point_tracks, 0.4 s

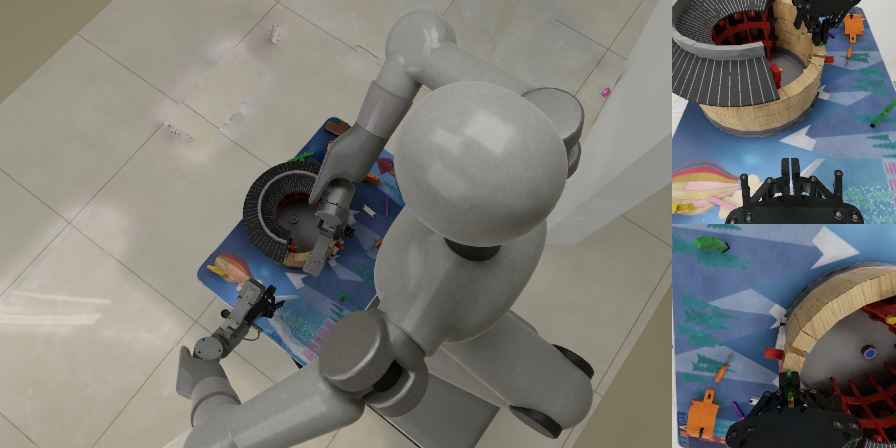R 0 28 1386, 0 30 95, -94 -34 11, 5. L -160 164 1355, 45 -48 75, 84 52 -17, 2. Camera 1431, 0 -30 -95
0: (336.2, 220.2, 1.272)
1: (340.7, 236.7, 1.385)
2: (331.5, 233.4, 1.388)
10: (242.8, 320.7, 1.264)
11: (274.6, 293.3, 1.353)
12: (267.3, 288.5, 1.357)

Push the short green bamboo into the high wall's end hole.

0: (337.3, 217.0, 1.275)
1: (340.9, 233.0, 1.389)
2: (333.5, 230.3, 1.391)
10: (242.7, 320.6, 1.264)
11: (274.5, 293.2, 1.353)
12: (267.3, 288.4, 1.357)
